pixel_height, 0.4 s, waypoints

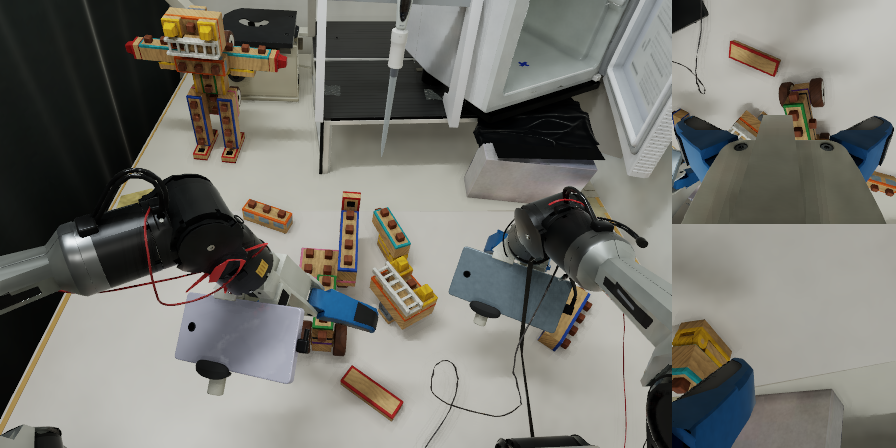R 328 605 473, 26 86 44, -89 5 44, 65. L -2 558 320, 33 93 14, -91 28 31, 52. Camera 705, 4 75 66, 100 -5 0

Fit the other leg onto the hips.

R584301070501530505501 L344361100469450505501
